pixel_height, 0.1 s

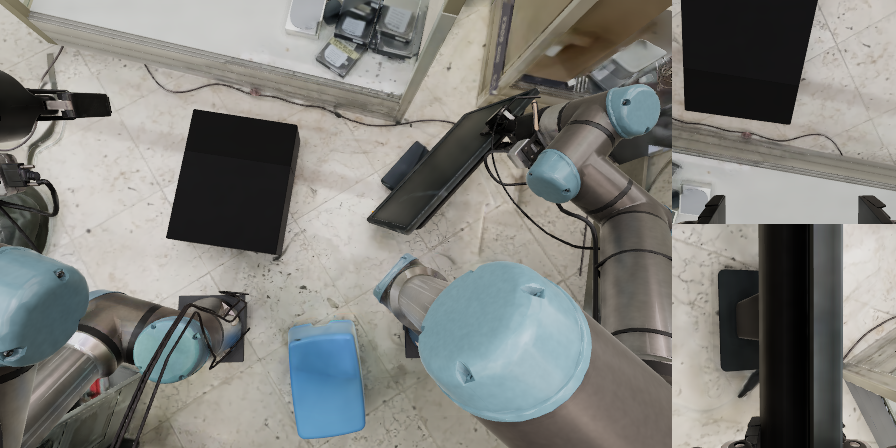R 394 742 297, -18 95 24, -70 -30 65, 45. L -348 452 222, -2 89 45, -100 -1 -2, 88. Camera 1056, 3 99 13, 100 -3 0

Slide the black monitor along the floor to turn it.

R493132310497494502460
